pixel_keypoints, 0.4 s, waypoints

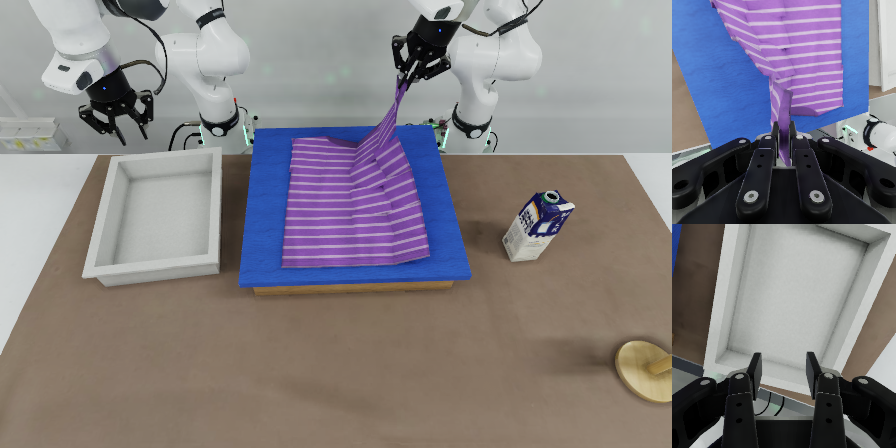R -431 -187 872, -1 58 82, -91 33 -24, 42. L 147 -302 877, -32 54 78, -94 -30 -18, 12. Camera 882, 1 -58 -81

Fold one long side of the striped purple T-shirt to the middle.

R274298500315362501282376499 L596213496563286498572291495
